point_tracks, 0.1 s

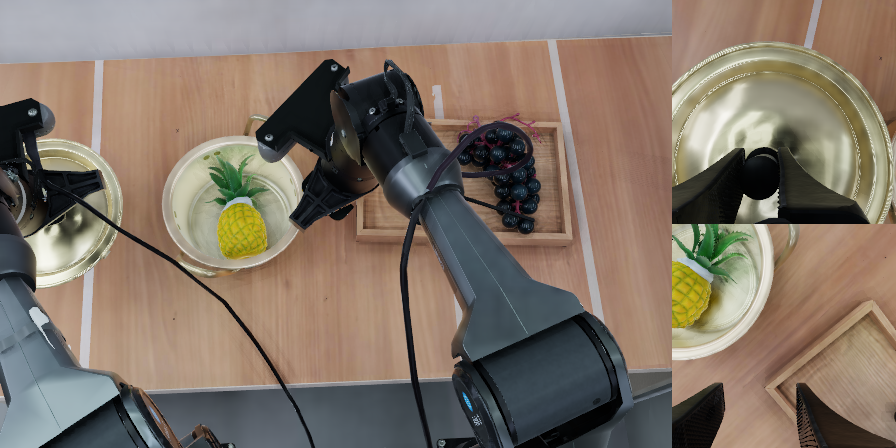R 6 -42 844, -12 22 97, 66 -71 24, 47. L -313 -20 817, -11 1 99, 95 -30 10, 23. Camera 904, 0 -34 -94
0: (358.3, 150.6, 0.728)
1: (321.3, 207.1, 0.836)
2: (362.0, 163.6, 0.852)
10: (0.8, 201.4, 0.698)
11: (57.5, 199.3, 0.819)
12: (17.5, 211.3, 0.815)

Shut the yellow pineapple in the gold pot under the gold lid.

0: (399.3, 148.6, 0.730)
1: (360.3, 208.3, 0.837)
2: (389.9, 158.9, 0.854)
10: (45.0, 204.2, 0.701)
11: (95.2, 203.8, 0.822)
12: (60.7, 212.0, 0.819)
